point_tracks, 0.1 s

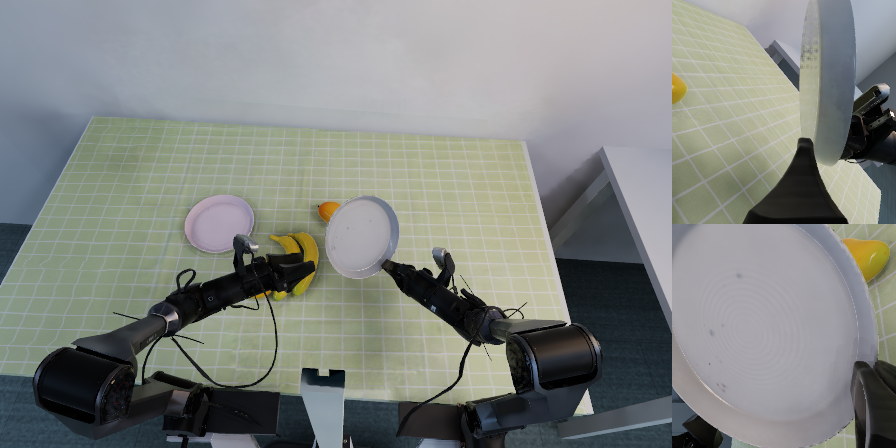R 119 94 911, -66 -43 61, 40 49 78, 3. L -68 78 827, 88 -30 37, 43 19 -88, 58. Camera 952, 2 -53 -85
0: (432.3, 294.9, 0.837)
1: (387.4, 263.9, 0.902)
2: (390.5, 268.1, 0.920)
10: (245.8, 283.7, 0.783)
11: (309.8, 268.0, 0.792)
12: (295.8, 257.6, 0.861)

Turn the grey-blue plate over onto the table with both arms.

0: (432.3, 294.9, 0.837)
1: (387.7, 264.2, 0.903)
2: (390.3, 267.8, 0.918)
10: (252.7, 278.5, 0.788)
11: (316.1, 262.8, 0.800)
12: (301.7, 252.8, 0.867)
